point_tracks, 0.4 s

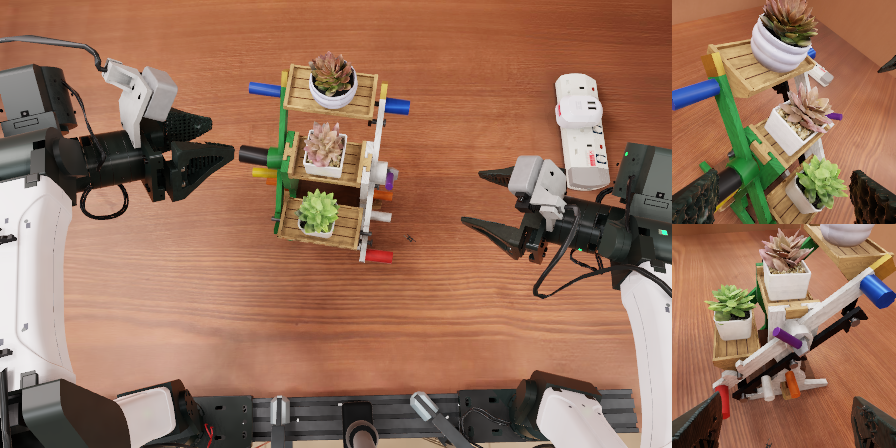R 177 -30 692, -84 -26 47, 38 -90 19, 60. L -145 -98 664, 85 -24 47, 50 63 -59, 59. Camera 880, -1 -30 -95
0: (582.4, 225.4, 0.636)
1: (468.9, 229.2, 0.685)
2: (490.8, 170.8, 0.700)
10: (106.9, 159.7, 0.607)
11: (226.0, 159.8, 0.640)
12: (200.8, 123.3, 0.687)

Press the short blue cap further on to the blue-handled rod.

0: (599.8, 269.3, 0.612)
1: (481.9, 259.4, 0.666)
2: (512.1, 205.1, 0.687)
10: (94.2, 232.1, 0.609)
11: (211.2, 219.0, 0.658)
12: (177.4, 175.1, 0.692)
